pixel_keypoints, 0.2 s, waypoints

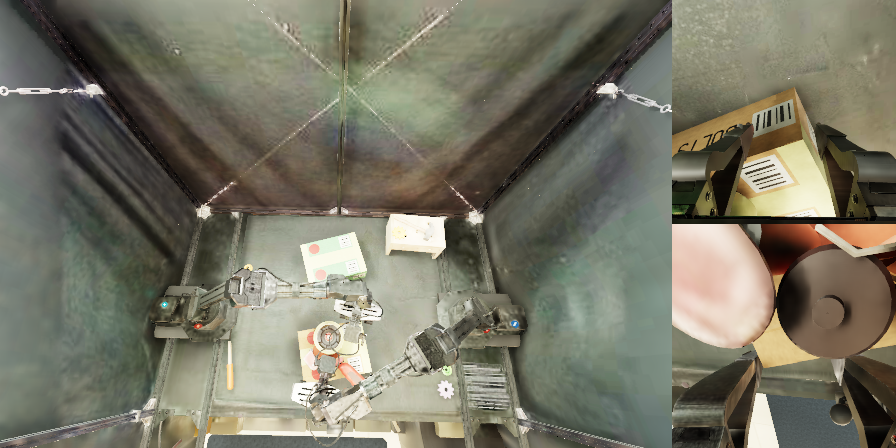R -84 523 935, -30 23 93, 93 29 23, 51. L 71 332 1015, -2 64 76, 97 19 -13, 52. Camera 1137, 1 -44 -90

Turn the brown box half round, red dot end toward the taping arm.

R487758495466738494489741498 L519621499528647500505641497
